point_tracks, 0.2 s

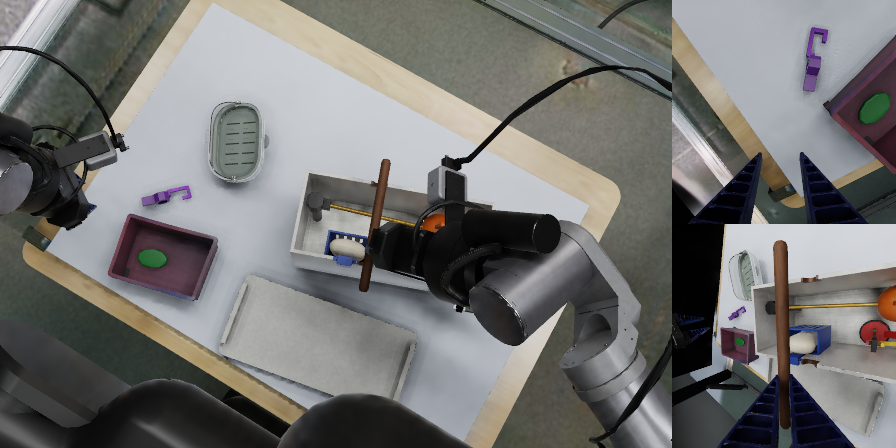R 49 32 913, -49 -14 86, 82 26 51, 11. L -375 -45 1080, 18 5 98, 46 88 -13, 40. Camera 1125, 0 -20 -98
0: (431.7, 266.9, 0.809)
1: (364.9, 246.2, 0.905)
2: (384.5, 252.0, 0.921)
10: (40.2, 185.9, 0.962)
11: (94.8, 211.7, 1.077)
12: (78.3, 177.1, 1.084)

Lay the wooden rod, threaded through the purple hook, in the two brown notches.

0: (431.6, 266.6, 0.809)
1: (368.2, 247.0, 0.907)
2: (381.0, 250.8, 0.918)
10: (40.3, 184.0, 0.962)
11: (94.9, 209.4, 1.076)
12: (78.7, 175.4, 1.084)
